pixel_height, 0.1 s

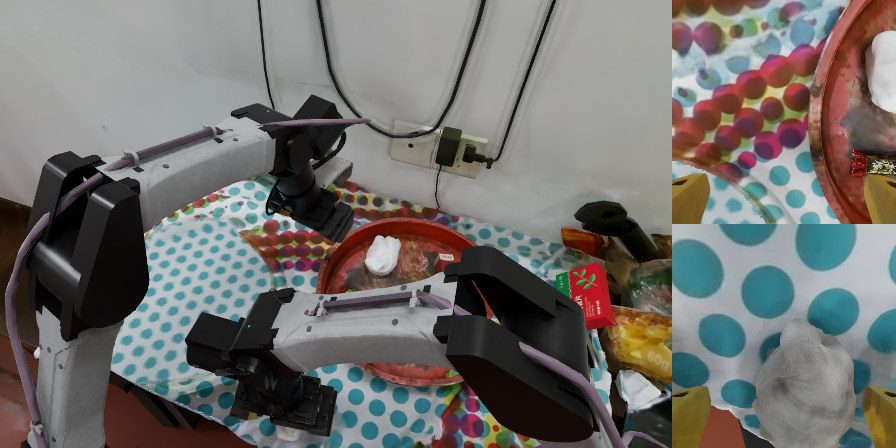R -71 648 210, -1 100 0, 98 0 -18, 80. L -35 552 497, 16 95 27, 84 1 -54, 80. Camera 674, 0 75 66, 100 0 0

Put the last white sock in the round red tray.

R293419020499498497501 L315221123500500500501
